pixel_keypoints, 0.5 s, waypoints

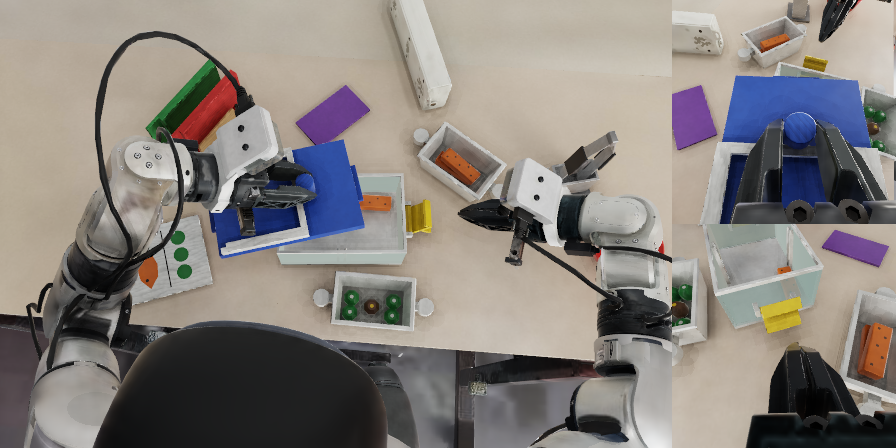R 157 -12 654, -78 -5 63, 29 -91 29, 0. L -34 -43 598, 82 1 58, 24 90 -36, 20. Camera 682, 0 -30 -95

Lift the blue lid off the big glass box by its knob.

R736492500 L150429403284389430274374423
